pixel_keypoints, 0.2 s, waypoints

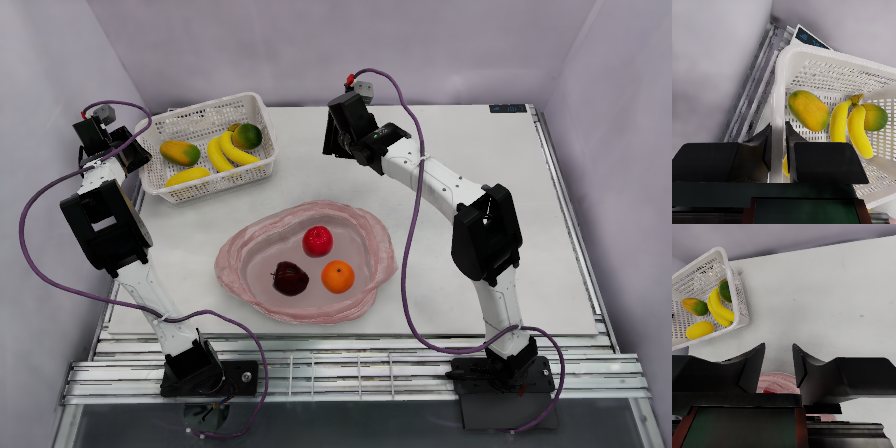R 5 -185 997, -21 -36 91, 97 7 25, 44. L -502 -178 1128, -8 -39 92, 88 -47 -12, 16. Camera 958, -3 -51 -86

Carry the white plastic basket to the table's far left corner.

R515399505488381504517385506 L292418503318391502298409503
